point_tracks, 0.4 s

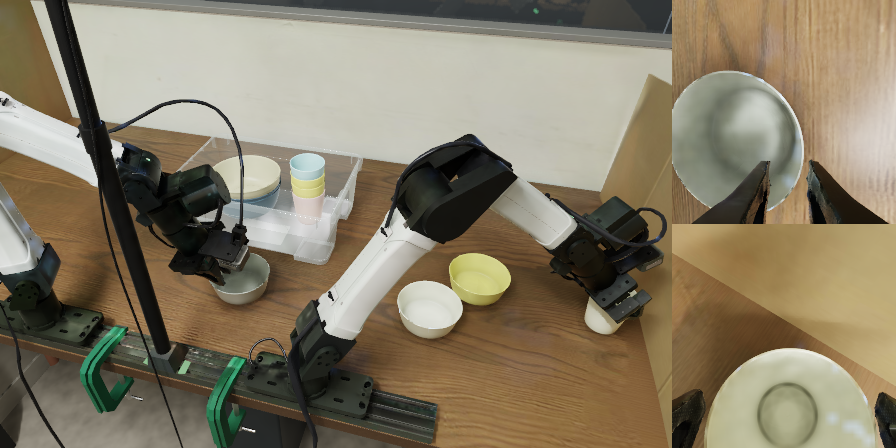R 506 127 891, 66 45 60, 28 59 -76, 93. L -210 94 908, 37 67 65, -30 74 -60, 23. Camera 728, 1 -79 -62
0: (593.2, 267.9, 0.819)
1: (595.5, 273.5, 0.934)
2: (639.8, 317.4, 0.848)
10: (184.5, 232.3, 0.831)
11: (216.5, 284.6, 0.895)
12: (226.6, 265.8, 0.921)

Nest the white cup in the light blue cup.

0: (593.6, 266.8, 0.819)
1: (602.2, 278.0, 0.921)
2: (634.0, 309.8, 0.859)
10: (187.4, 237.9, 0.838)
11: (217.7, 291.7, 0.900)
12: (230.0, 268.5, 0.932)
